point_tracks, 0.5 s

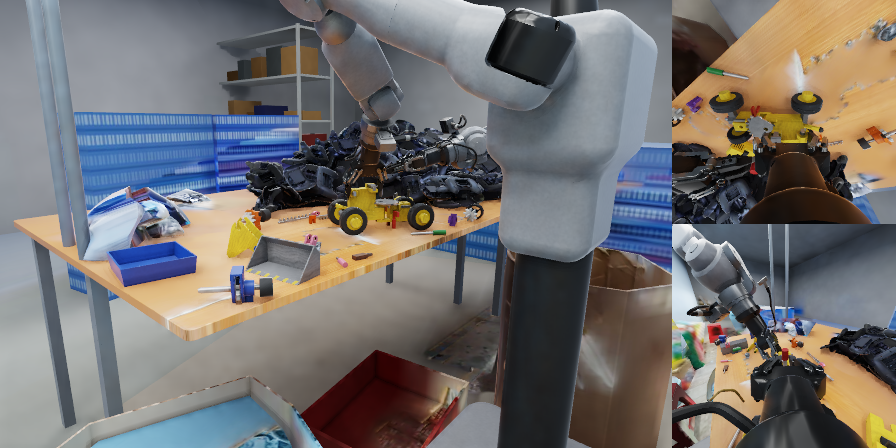R 132 -145 1207, -92 32 -21, -28 -22 93, 15. L 72 -75 1202, -11 73 68, -96 10 -27, 78. Camera 295, 0 -97 -23
0: (421.7, 159.5, 1.232)
1: (386.0, 172.7, 1.191)
2: (381.1, 171.3, 1.224)
10: (369.1, 161.0, 1.121)
11: (345.0, 198.3, 1.189)
12: (378.5, 195.5, 1.215)

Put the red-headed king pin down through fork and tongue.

0: (422.1, 161.0, 1.234)
1: (385.3, 174.3, 1.201)
2: (382.6, 173.5, 1.220)
10: (369.2, 161.1, 1.121)
11: (352.1, 197.7, 1.195)
12: (371.6, 196.1, 1.210)
